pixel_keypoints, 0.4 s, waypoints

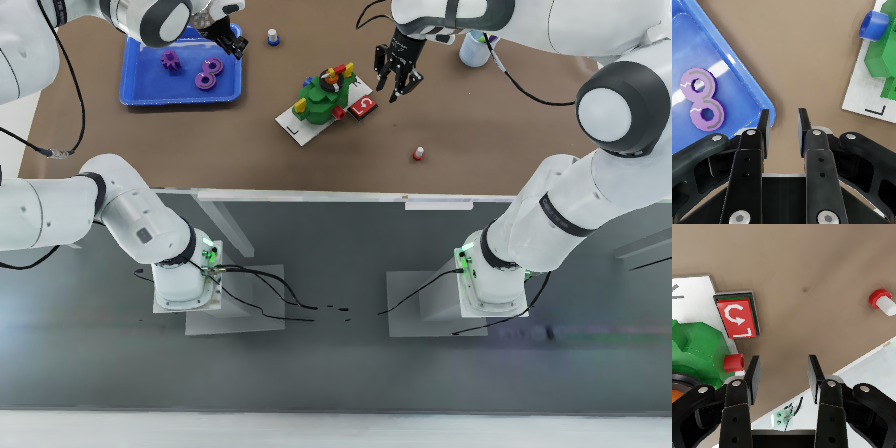R 127 -328 1036, -25 57 78, 64 71 -31, 45. L -242 -407 982, 12 10 99, 84 52 -15, 25. Camera 1001, 1 -31 -95

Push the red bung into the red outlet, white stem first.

R622296555584349515607372522 L378200500405249501392238499
